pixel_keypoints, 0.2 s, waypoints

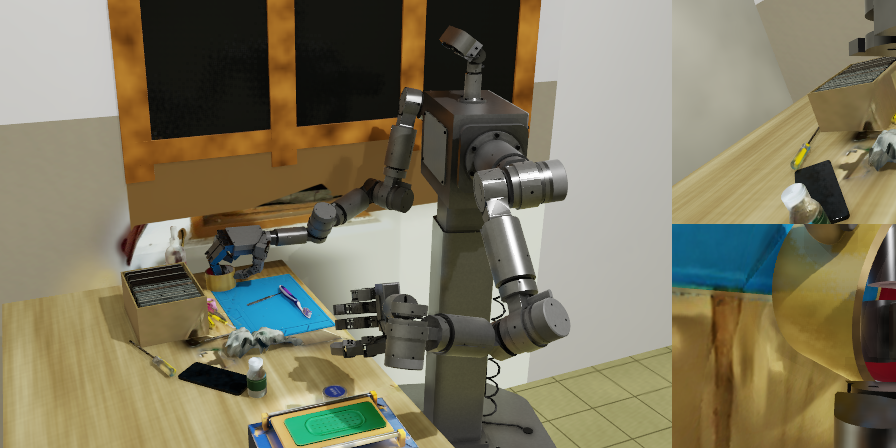R -298 149 2088, -24 95 21, 97 25 -1, 7, tips -61 -82 122, -59 -93 118, -35 -109 117, -6 -90 64. L 4 209 1512, -94 34 -1, -13 -34 93, 128, tips -62 47 147, -94 190 126, -73 217 120, -11 105 32. Camera 889, 0 -94 -34

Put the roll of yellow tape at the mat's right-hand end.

R403516499391576499398578499t500500500i500500500m500500500 L557623500497628502507681498
